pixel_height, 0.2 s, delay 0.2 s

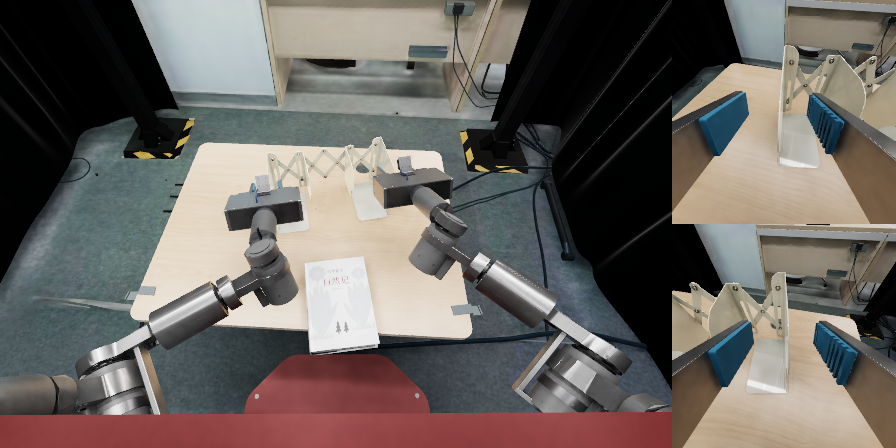R 137 579 542, -16 50 85, 98 0 18, 55. L -163 579 489, -16 50 85, 98 1 18, 54. Base. Head 0 56. Camera 748, 0 83 55, 100 0 0

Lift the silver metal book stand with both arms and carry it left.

R392170155499501500492 L268186157500500499494 B500500500
